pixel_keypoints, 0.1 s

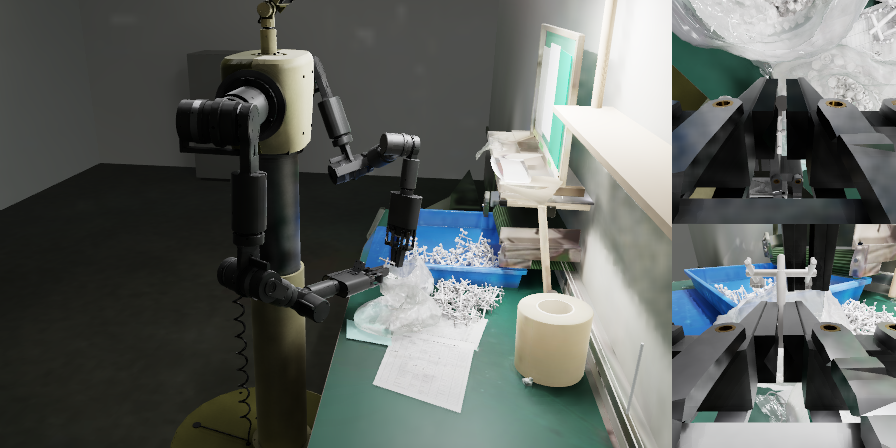R 135 138 1815, 69 -15 71, 72 25 -65, 3. L 179 109 1823, -11 97 23, 73 23 -64, 5. Base. Camera 869, 0 -94 -34

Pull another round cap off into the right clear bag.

R518583500544570498548571502 L567497503564557505559554502 B500500500
